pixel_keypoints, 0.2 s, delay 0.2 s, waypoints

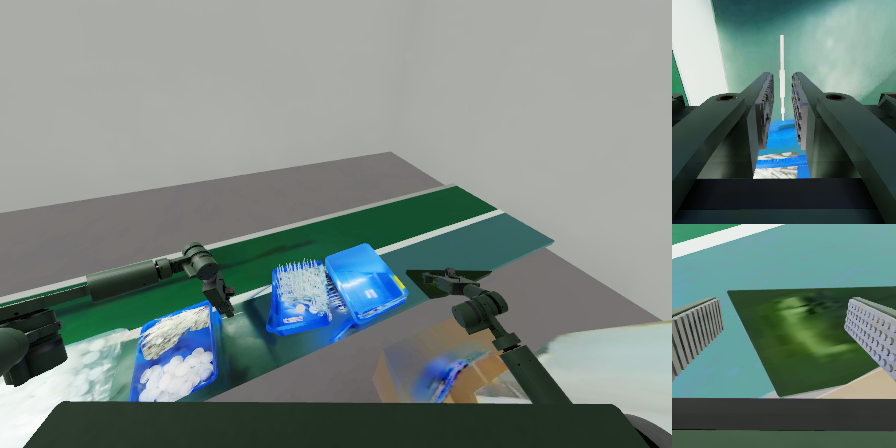R 413 216 901, -1 3 100, 100 4 1, 85. L -418 347 850, 0 77 63, 36 59 -72, 14. Base. Camera 835, 0 -78 -63

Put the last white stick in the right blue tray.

R613587500 L386608511396641505396626515 B500500500
